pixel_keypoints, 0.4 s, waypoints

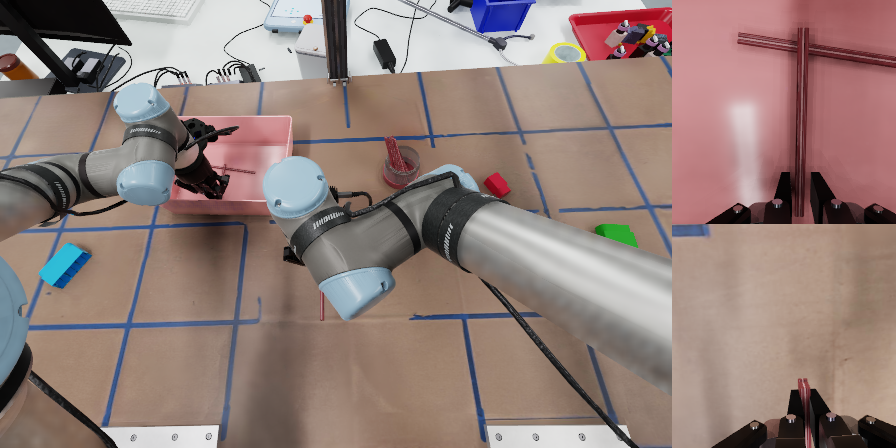R -30 84 653, 6 41 91, 100 -5 -4, 7. L -308 -71 805, 6 41 91, 100 2 -7, 15. Camera 704, -5 -41 -91

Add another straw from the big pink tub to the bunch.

R481530497482561497492560497 L359419500385459500375459500
